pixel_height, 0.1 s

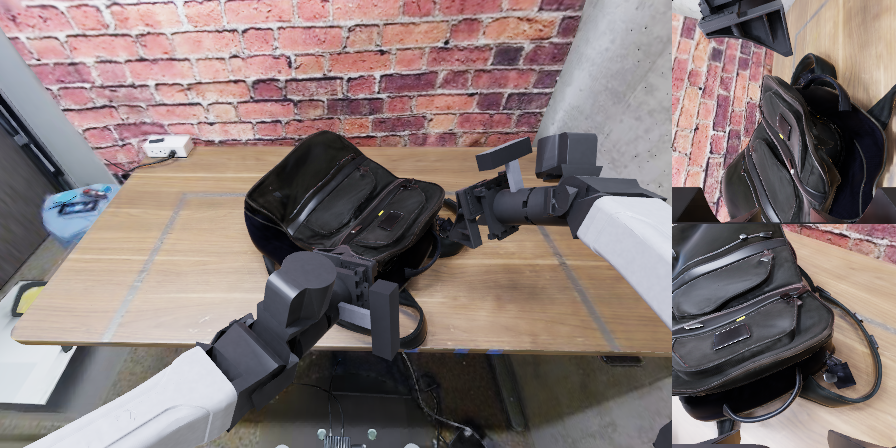R 249 443 405, -41 64 65, 86 3 51, 74. L 8 422 316, 55 33 76, 8 89 -45, 42. Camera 641, -1 72 69, 100 1 0

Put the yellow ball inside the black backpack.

R469230197500500500500 L344268206495501500499
